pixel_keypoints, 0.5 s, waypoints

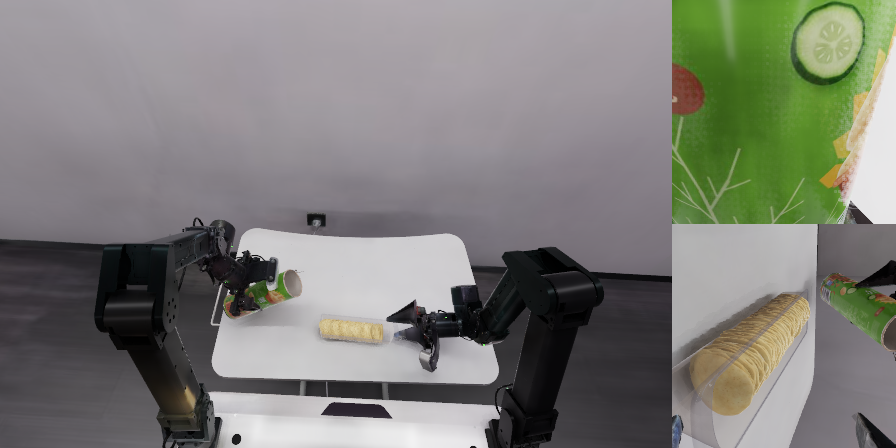R 147 255 854, -94 14 30, -32 -64 -69, 86. L -190 180 863, 43 58 69, 2 76 -65, 69. Camera 886, 2 -64 -77

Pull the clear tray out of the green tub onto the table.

R609647499564666503553637497 L378572517422604520423579486
